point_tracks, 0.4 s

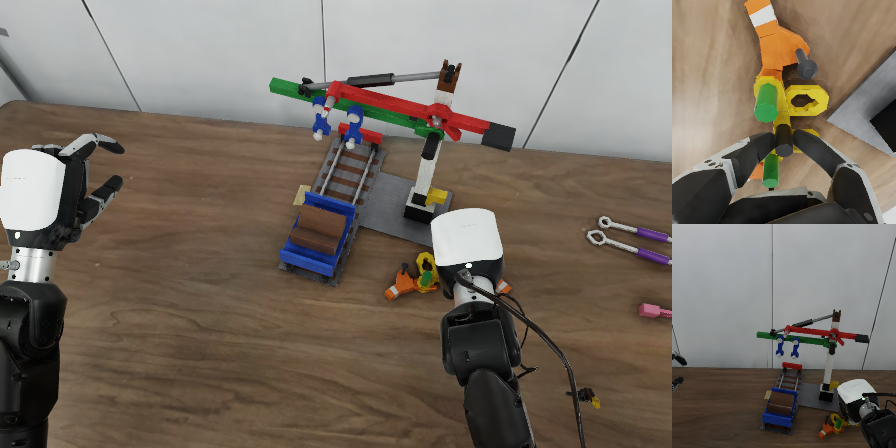R 170 64 789, 25 35 90, -24 -88 41, 13, tips -7 139 176, -4 172 170, -12 129 110, -34 125 105, -51 127 109. L -296 -79 706, 54 -27 80, 16 -90 -41, 30, tips 53 131 170, 49 182 163, 41 132 105, 62 128 97, 78 128 96. Camera 759, -1 -47 -88
0: (443.7, 240.2, 0.681)
1: (452.7, 276.2, 0.782)
2: (445.5, 256.4, 0.796)
3: (-0.007, 0.139, 0.176)
4: (-0.004, 0.172, 0.170)
5: (-0.012, 0.129, 0.110)
6: (-0.034, 0.125, 0.105)
7: (-0.051, 0.127, 0.109)
10: (26.5, 183.6, 0.610)
11: (116.2, 147.7, 0.696)
12: (116.5, 182.5, 0.716)
13: (0.053, 0.131, 0.170)
14: (0.049, 0.182, 0.163)
15: (0.041, 0.132, 0.105)
16: (0.062, 0.128, 0.097)
17: (0.078, 0.128, 0.096)

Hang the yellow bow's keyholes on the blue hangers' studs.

0: (446.8, 235.9, 0.655)
1: (454.3, 269.7, 0.759)
2: (449.7, 257.2, 0.768)
10: (26.6, 183.6, 0.610)
11: (116.2, 145.7, 0.695)
12: (116.6, 184.4, 0.717)
14: (0.049, 0.181, 0.163)
